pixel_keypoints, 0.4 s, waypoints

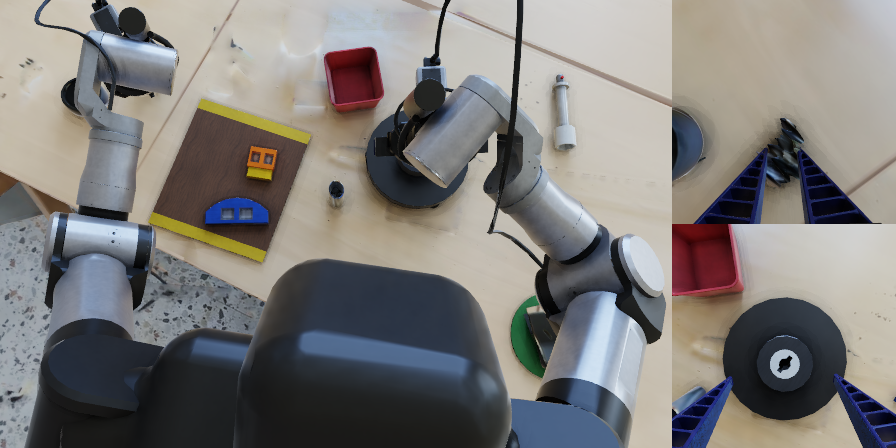R 142 -128 930, -1 -14 99, 100 -4 1, 103. L -352 -276 1050, -25 -23 94, 86 -50 11, 31. Camera 983, 0 -22 -98

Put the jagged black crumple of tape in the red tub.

R599384500549386500623382500 L293244428311239436288258436
